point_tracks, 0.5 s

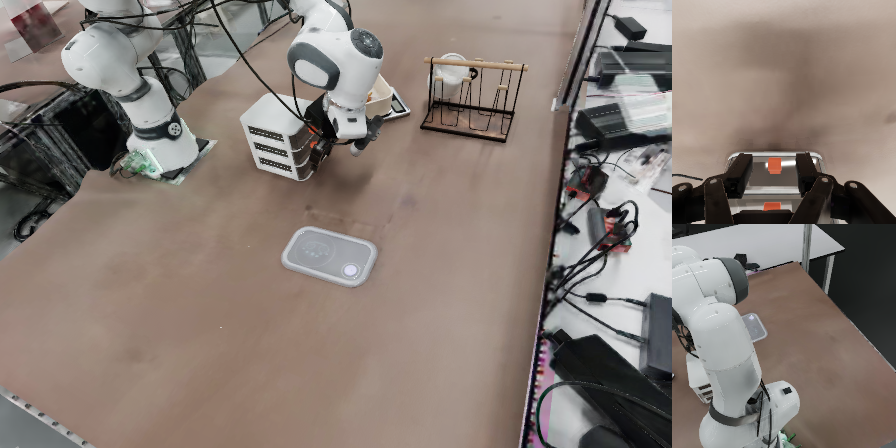R -38 -169 1049, -27 46 85, -47 70 -53, 46. Camera 708, -12 -65 -75
0: (333.3, 128.7, 0.947)
1: (327.4, 151.5, 1.067)
2: (314.9, 167.1, 1.032)

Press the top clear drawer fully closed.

0: (329.4, 92.1, 0.873)
1: (326.4, 122.2, 0.992)
2: (312.3, 137.7, 0.958)
